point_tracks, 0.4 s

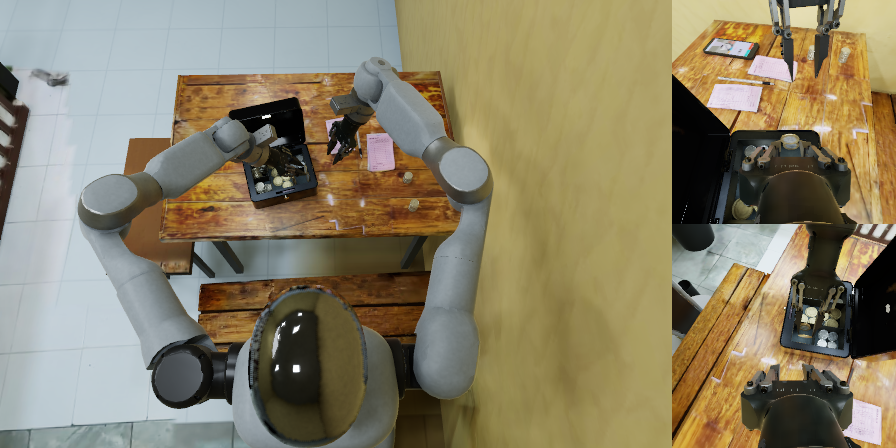R -13 -194 1240, -36 50 79, -44 -84 33, 35. L -103 -168 1300, 57 14 81, 27 90 -35, 30. Camera 1238, 1 -37 -93
0: (347.2, 130.2, 1.146)
1: (335.7, 165.2, 1.231)
2: (327.5, 150.5, 1.249)
10: (275.9, 158.9, 1.202)
11: (304.6, 176.4, 1.291)
12: (300.6, 162.4, 1.308)

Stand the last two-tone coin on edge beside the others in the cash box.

0: (347.2, 130.3, 1.146)
1: (335.6, 165.1, 1.232)
2: (327.5, 150.6, 1.249)
10: (276.9, 163.7, 1.225)
11: (303.7, 176.6, 1.319)
12: (302.1, 171.1, 1.326)
